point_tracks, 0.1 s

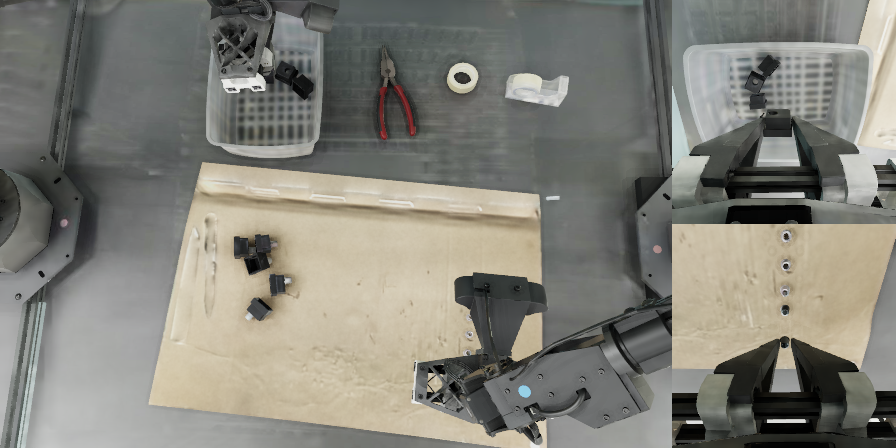R 163 198 710, 4 24 97, 99 10 -6, 7. L -92 -209 743, 16 23 96, -1 97 -23, 25. Camera 788, -4 -24 -97
0: (492.4, 392.1, 0.594)
1: (459.1, 386.6, 0.711)
2: (481.9, 389.1, 0.709)
10: (231.8, 2.2, 0.628)
11: (262.6, 74.9, 0.738)
12: (264.1, 42.3, 0.748)

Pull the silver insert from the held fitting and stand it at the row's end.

0: (490.3, 393.4, 0.606)
1: (460.5, 386.8, 0.724)
2: (476.8, 388.7, 0.723)
10: (236.3, 17.6, 0.657)
11: (265.2, 77.1, 0.769)
12: (266.1, 63.1, 0.774)
